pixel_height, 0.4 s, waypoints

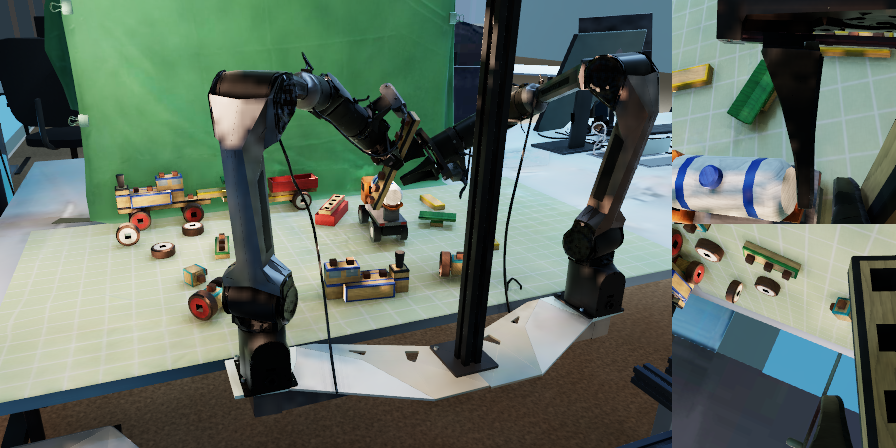R 136 299 1076, -86 50 -5, 28 41 -87, 51. L 117 264 1051, 63 61 48, 30 39 -87, 31. Camera 499, 0 36 93, 100 0 0

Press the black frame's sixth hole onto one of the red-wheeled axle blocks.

R405171198500500499501 L395156235500500500488
